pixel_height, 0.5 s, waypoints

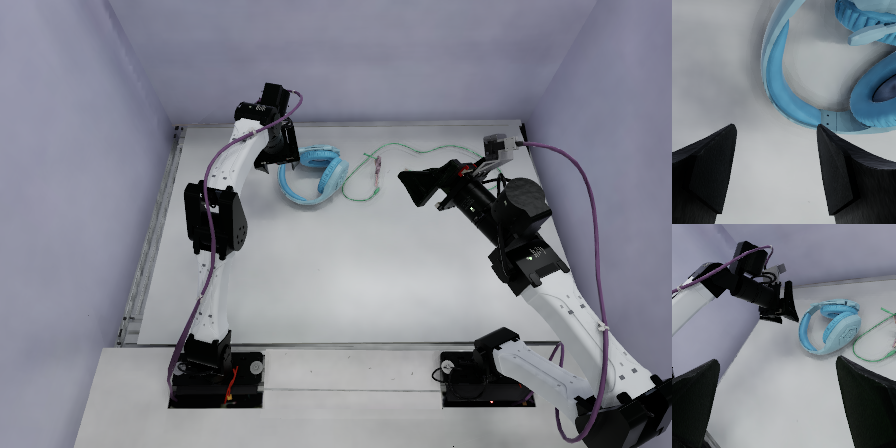R 159 585 460, -57 -4 82, 68 53 50, 94. L -156 825 674, -3 91 42, 98 -5 18, 64. Camera 952, 0 86 51, 100 0 0

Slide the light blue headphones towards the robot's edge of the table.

R403180332475508493493 L280174065500500502498
